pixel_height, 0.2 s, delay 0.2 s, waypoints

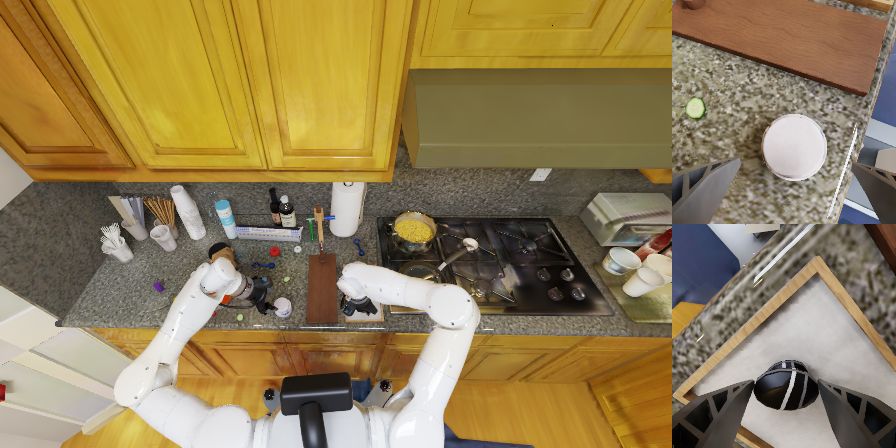R 92 1079 533, 14 98 15, -73 0 68, 44. L -253 1014 533, 44 88 16, 35 -1 -94, 77. Camera 1111, -1 74 68, 100 1 0

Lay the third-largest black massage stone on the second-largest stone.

R362307040500500500456 L273301097500500500501
